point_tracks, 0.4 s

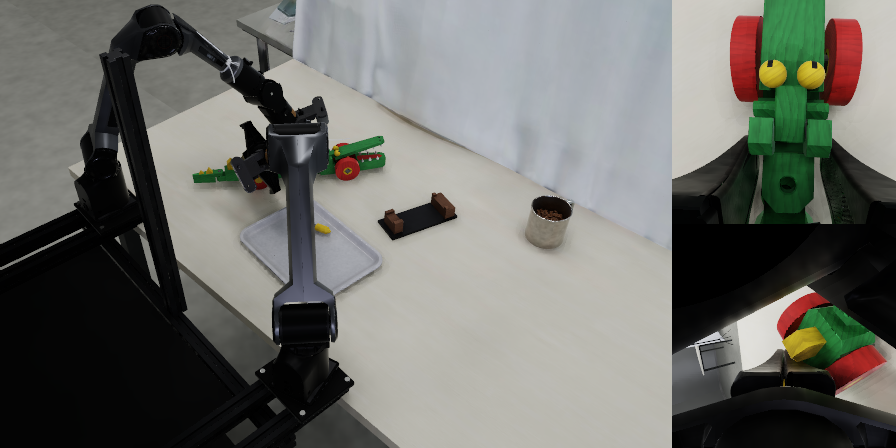R -204 -142 1502, -59 -1 81, 37 89 28, 0. L -43 -145 1532, 49 58 65, 18 66 -73, 40. Camera 967, 0 -74 -68
0: (272.1, 156.6, 1.405)
1: (242.8, 156.1, 1.499)
2: (246.4, 164.3, 1.505)
10: (289.1, 124.7, 1.455)
11: (319.4, 168.4, 1.511)
12: (315.3, 152.7, 1.554)

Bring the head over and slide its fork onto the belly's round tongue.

0: (272.5, 156.4, 1.405)
1: (243.1, 155.7, 1.499)
2: (246.7, 163.9, 1.505)
10: (283.2, 125.6, 1.454)
11: (312.5, 163.5, 1.526)
12: (311.2, 158.2, 1.540)
